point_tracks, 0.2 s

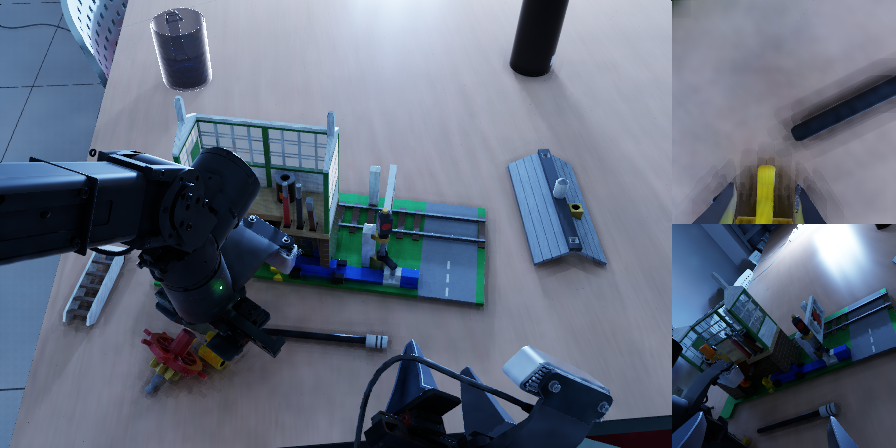R 81 113 519, -13 -63 76, 77 42 48, 59. L -114 119 701, 9 58 81, 79 46 -41, 29. Camera 601, 0 -70 -72
0: (490.1, 525.4, 0.427)
1: (405.2, 355.6, 0.500)
2: (477.1, 388.2, 0.538)
10: (195.3, 280.2, 0.604)
11: (242.7, 352.4, 0.691)
12: (208.2, 327.1, 0.712)

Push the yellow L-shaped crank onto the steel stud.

0: (490.3, 525.3, 0.427)
1: (407.1, 356.3, 0.501)
2: (475.9, 387.5, 0.537)
10: (195.4, 279.1, 0.604)
11: (241.8, 349.9, 0.692)
12: (210.1, 326.4, 0.711)
